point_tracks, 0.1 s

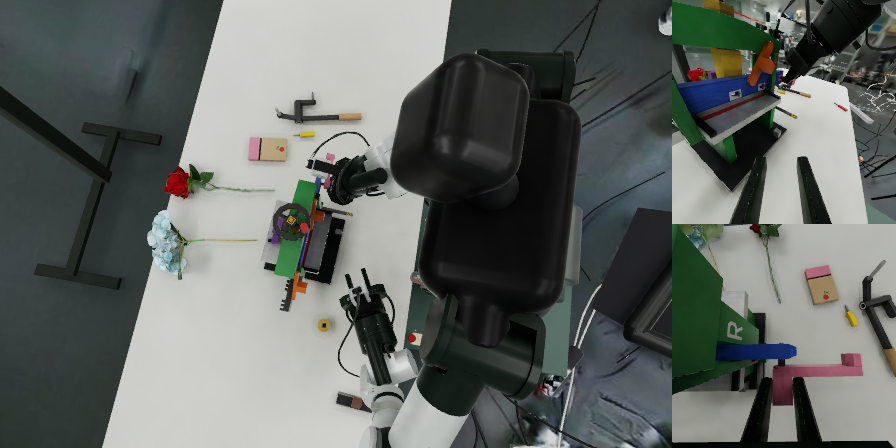R -5 -101 1151, -50 8 86, 23 -95 22, 20. L 53 136 1125, -27 -85 46, 93 -35 -9, 30. Camera 1250, 0 -22 -97
0: (359.1, 177.3, 1.048)
1: (332.2, 192.4, 1.147)
2: (335.7, 178.2, 1.156)
10: (371.6, 322.2, 1.070)
11: (366.3, 274.1, 1.123)
12: (347.7, 280.9, 1.127)

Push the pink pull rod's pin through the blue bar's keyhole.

0: (358.2, 177.3, 1.048)
1: (332.3, 188.8, 1.149)
2: (334.0, 181.7, 1.154)
10: (371.6, 322.1, 1.070)
11: (366.3, 274.1, 1.123)
12: (347.7, 280.8, 1.127)
